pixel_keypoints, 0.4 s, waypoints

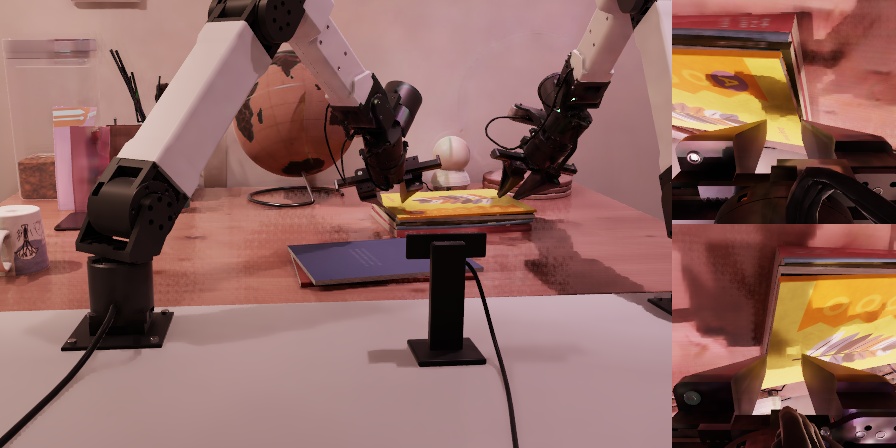R 299 -51 1265, -39 64 66, -91 -14 -40, 32. L 93 -39 1225, 14 50 85, -98 20 5, 30. Camera 296, 0 -97 -24

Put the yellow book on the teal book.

R716371502685446504664440505 L543399499539464500565455500
